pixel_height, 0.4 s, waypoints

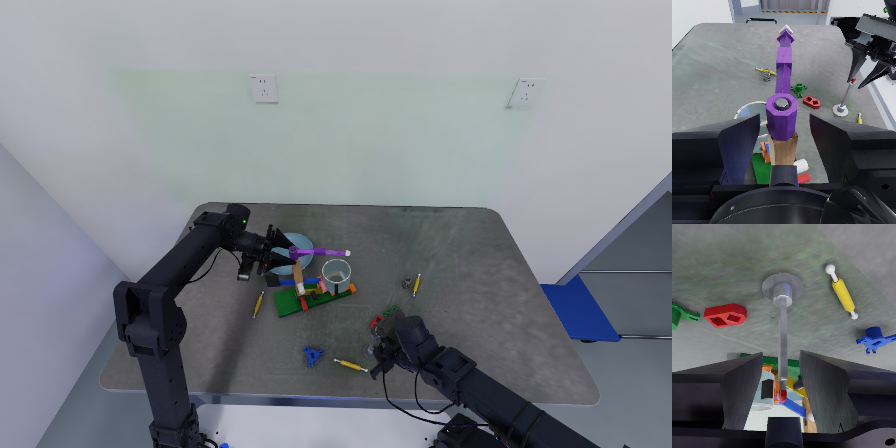R 116 750 287, -41 77 49, -77 0 -64, 28. L -119 604 476, 90 43 -1, -1 -1 -100, 43. Camera 849, 0 71 70, 100 0 0

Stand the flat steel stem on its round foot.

R375343081500500500501 L292254252502500498505
